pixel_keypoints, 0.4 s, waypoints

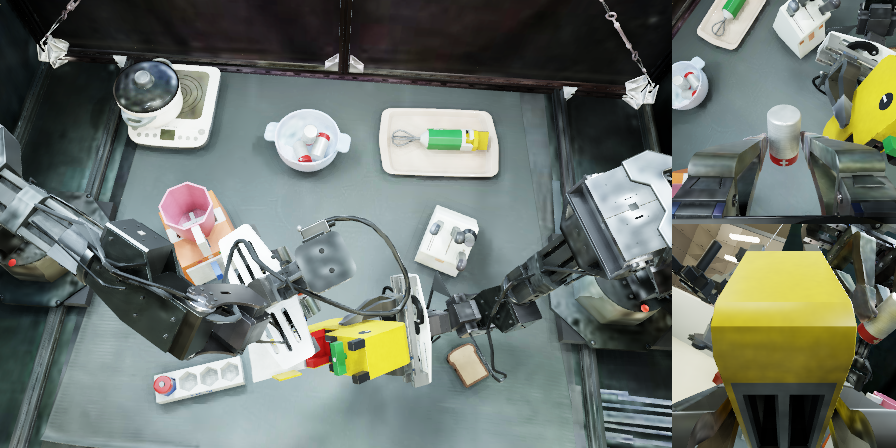R 19 157 707, -93 13 -35, -14 -99 -1, 48. L -39 69 648, 40 -7 91, 47 87 -14, 26. Camera 877, 2 -41 -91

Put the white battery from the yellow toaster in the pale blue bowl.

R593651500516691500512665501 L446428658476442647464429641
